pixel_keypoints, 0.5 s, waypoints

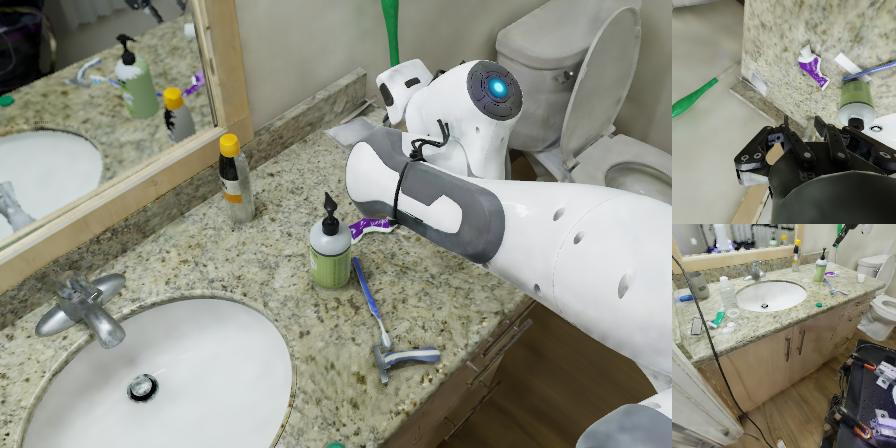R 57 -105 956, -33 10 94, -30 93 -20, 50. Camera 879, 1 -63 -78

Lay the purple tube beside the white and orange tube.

R620419640578441615590491612
